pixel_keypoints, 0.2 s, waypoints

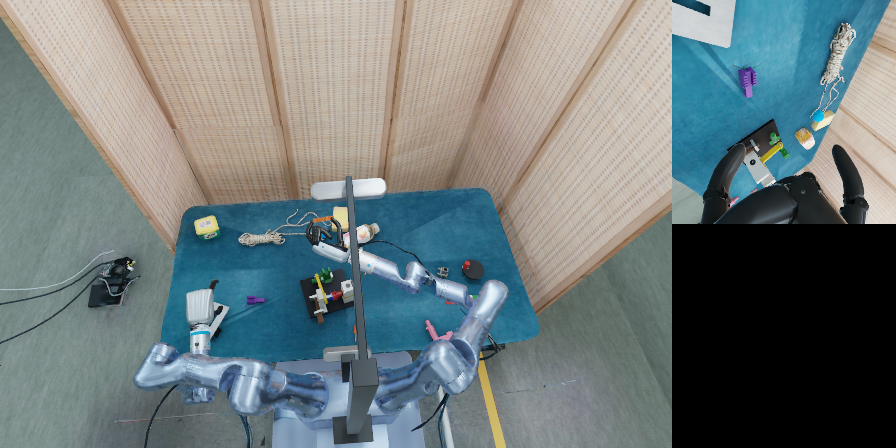R -38 -6 1146, -13 -70 70, -99 17 -2, 52, tips -36 94 120, -52 132 137, -52 87 95, -55 85 65, -70 83 53. L -389 238 1277, 46 -11 88, -13 -99 -5, 77, tips 28 87 132, 44 147 141, 38 76 82, 48 74 63, 62 70 51. Camera 1406, -1 -54 -84

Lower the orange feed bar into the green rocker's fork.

R499538492496494495488494493t500500500i500500500 L354623500381584500385631500t500501500i500500500l500500500
